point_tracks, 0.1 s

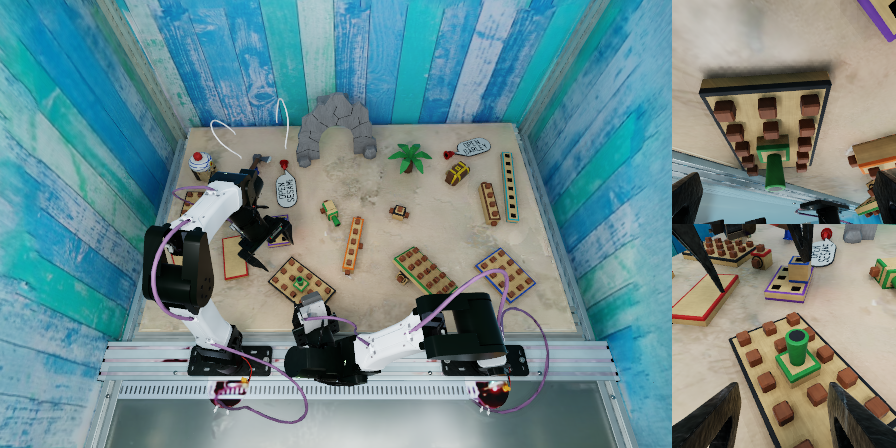R -73 188 880, -37 -61 70, 92 -32 20, 43. L -149 78 942, 41 65 64, 63 -71 31, 91. Camera 943, -2 -49 -87
0: (322.4, 345.1, 0.796)
1: (292.8, 307.6, 0.873)
2: (317.6, 298.0, 0.886)
10: (251.3, 224.1, 0.865)
11: (292.1, 238.8, 0.959)
12: (262.6, 270.7, 0.925)

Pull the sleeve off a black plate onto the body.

0: (325.1, 350.2, 0.807)
1: (297.1, 310.9, 0.884)
2: (321.4, 301.8, 0.894)
10: (252.8, 229.6, 0.869)
11: (292.9, 246.5, 0.960)
12: (263.1, 277.9, 0.919)
